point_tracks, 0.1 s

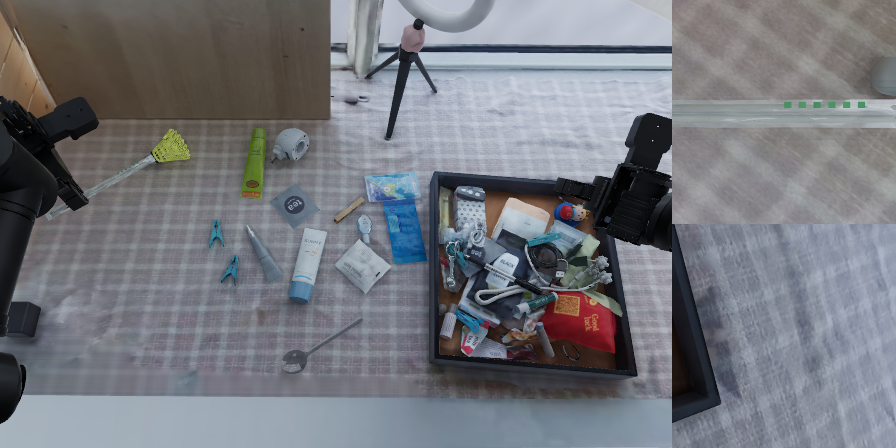R 452 -53 886, 18 -12 98, 94 32 -13, 76. L -471 -47 895, -10 32 94, 59 78 -21, 11. Camera 863, 2 -42 -91
0: (612.2, 199.5, 0.768)
1: (560.8, 186.3, 0.892)
2: (614.3, 202.8, 0.879)
10: (46.9, 169.9, 0.782)
11: (81.2, 204.6, 0.892)
12: (72.9, 191.2, 0.899)

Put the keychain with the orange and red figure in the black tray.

0: (612.2, 199.6, 0.768)
1: (560.7, 186.3, 0.892)
2: (614.5, 202.8, 0.879)
10: (52.1, 177.2, 0.796)
11: (83.9, 208.1, 0.907)
12: (78.7, 199.7, 0.911)
